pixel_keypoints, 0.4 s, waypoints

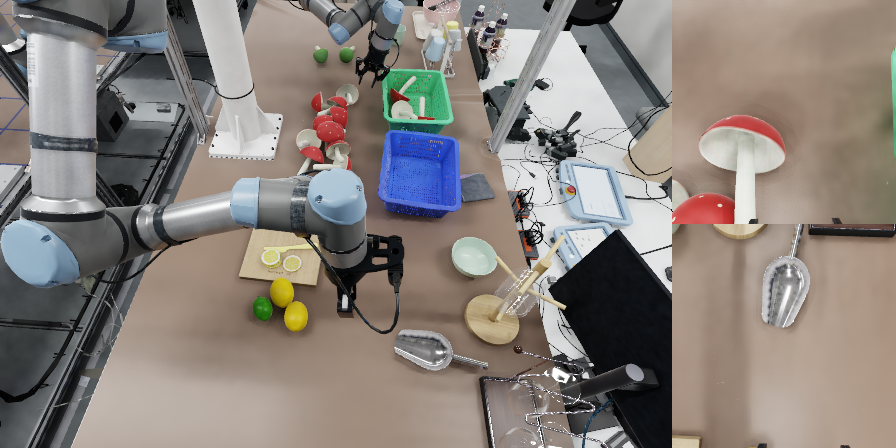R 27 151 725, 8 62 78, -8 78 -62, 52. L 125 -580 1487, -24 51 83, 96 22 15, 51. Camera 1011, 1 -58 -82

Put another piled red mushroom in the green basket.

R510565500514590497512635503 L526263532525305529507296525
